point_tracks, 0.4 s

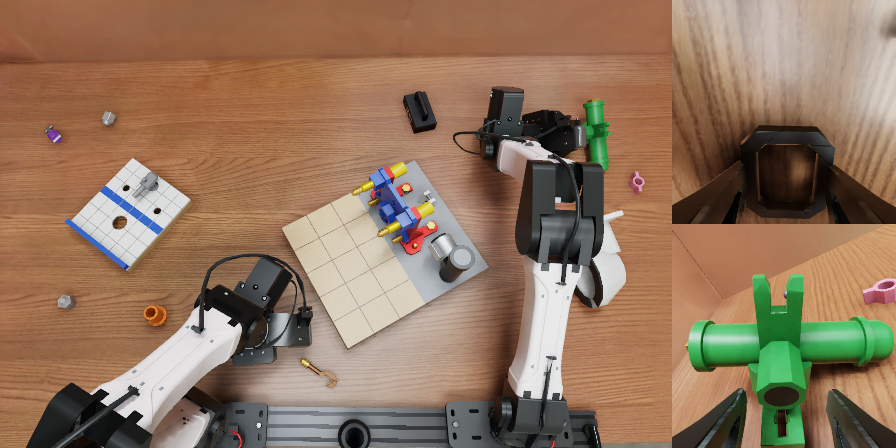R 472 -176 969, 95 -10 29, 8 99 7, 49. L -134 205 857, 2 36 93, 10 93 -36, 45. Camera 888, 0 -36 -93
0: (520.4, 139.4, 0.934)
1: (569.5, 119.0, 0.966)
2: (571.1, 153.7, 0.972)
10: (247.8, 329.0, 0.745)
11: (261.3, 358.0, 0.845)
12: (259.8, 321.0, 0.868)

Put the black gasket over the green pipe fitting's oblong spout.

0: (523.2, 139.0, 0.930)
1: (571.6, 115.5, 0.963)
2: (574.2, 152.8, 0.969)
10: (247.7, 329.0, 0.745)
11: (260.7, 344.9, 0.853)
12: (260.2, 333.5, 0.860)
